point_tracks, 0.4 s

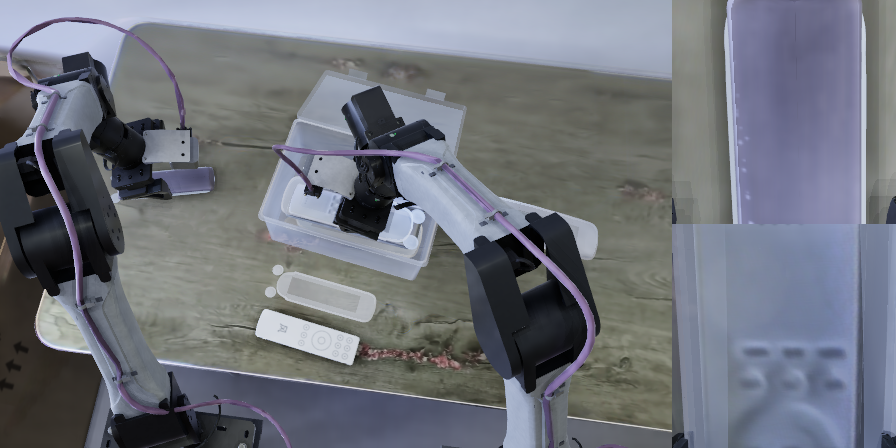R 26 -23 960, -28 27 92, 29 -89 35, 58. L -273 -79 1023, 32 31 90, 8 93 -35, 66. Camera 949, 0 -36 -93
0: (380.8, 182.7, 0.850)
1: (345.8, 232.2, 0.947)
2: (360.4, 186.3, 0.974)
10: (117.3, 142.8, 0.915)
11: (164.2, 199.5, 1.008)
12: (164.9, 150.1, 1.038)

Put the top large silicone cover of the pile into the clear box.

0: (380.8, 182.8, 0.850)
1: (347.1, 228.1, 0.950)
2: (359.1, 190.5, 0.972)
10: (117.6, 146.7, 0.919)
11: (162.9, 204.1, 1.010)
12: (163.4, 155.2, 1.042)
